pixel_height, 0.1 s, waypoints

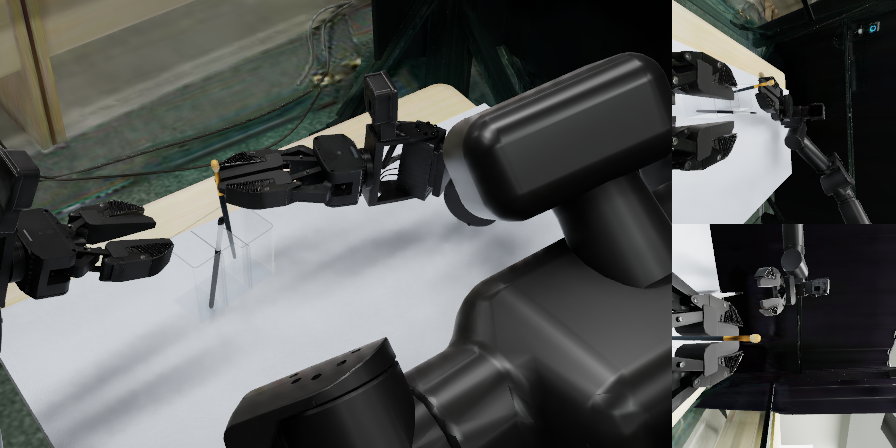R -129 866 1013, -95 -10 -29, -30 2 96, 7. L -202 840 894, 76 33 56, 58 5 -81, 29. Camera 1009, 0 68 74, 100 0 0

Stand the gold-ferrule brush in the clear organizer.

R229187136500501500493 L153234169500501501501
